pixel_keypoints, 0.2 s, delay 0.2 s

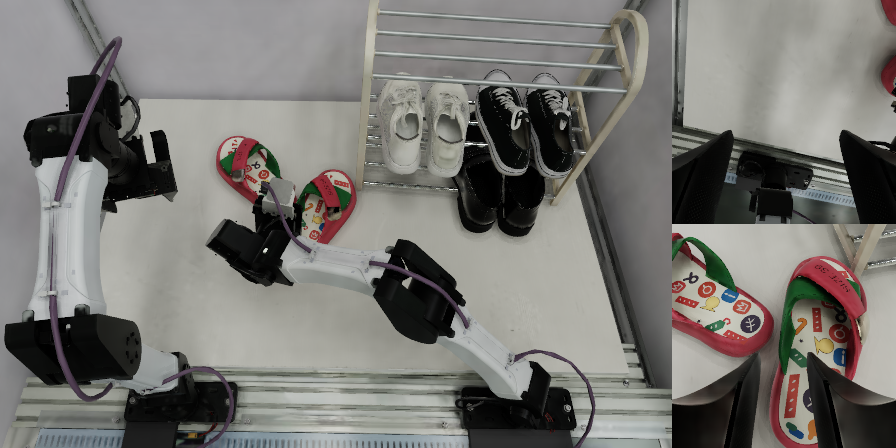R -97 -22 1013, 24 -68 70, 97 23 -11, 35. L -326 -44 827, -12 10 99, 97 -21 13, 86. Camera 975, 0 -50 -86

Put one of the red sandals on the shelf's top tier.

R437534545445471541472482539 L284442500340452501273472500
